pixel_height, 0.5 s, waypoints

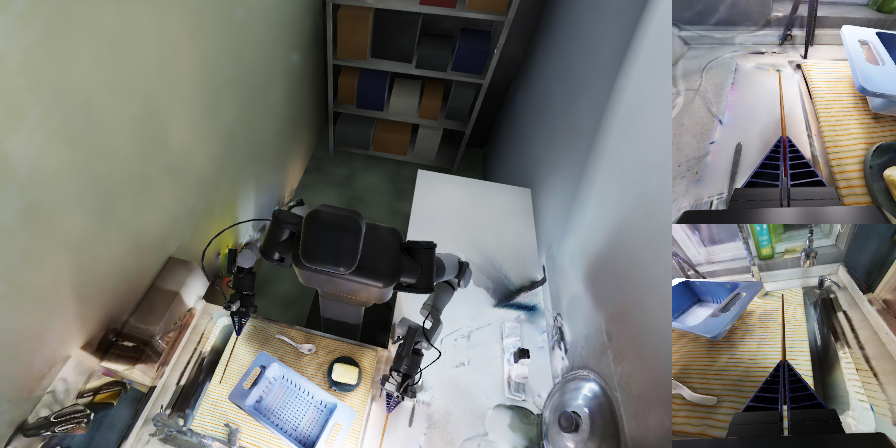R -368 1280 473, -9 50 -86, -98 11 17, 6. L 178 1307 218, -33 60 -73, -93 -7 37, 7. Camera 1373, 0 79 61, 100 0 0

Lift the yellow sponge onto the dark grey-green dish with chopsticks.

R241338057504510510494 L390410027488498498493
